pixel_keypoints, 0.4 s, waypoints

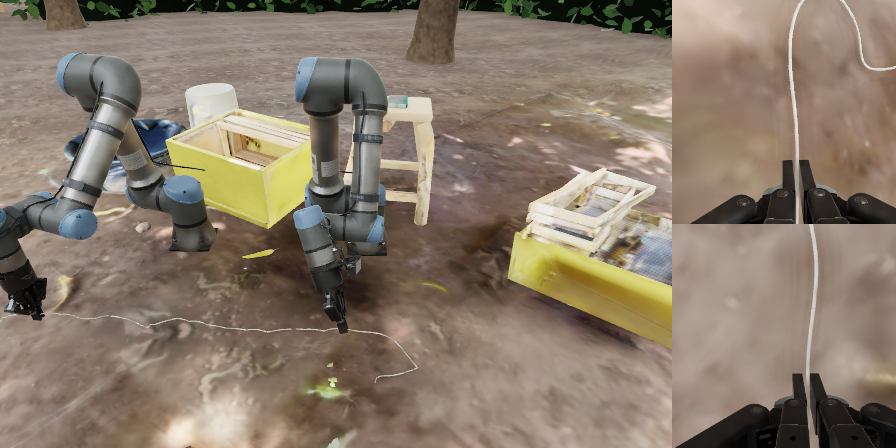R -801 244 1122, 0 84 54, 6 -54 84, 6. L 18 268 1077, 30 95 4, -23 11 -97, 5. Camera 854, 0 -84 -54

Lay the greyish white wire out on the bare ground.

R185585500200639503204632497 L495589500508656503510653496
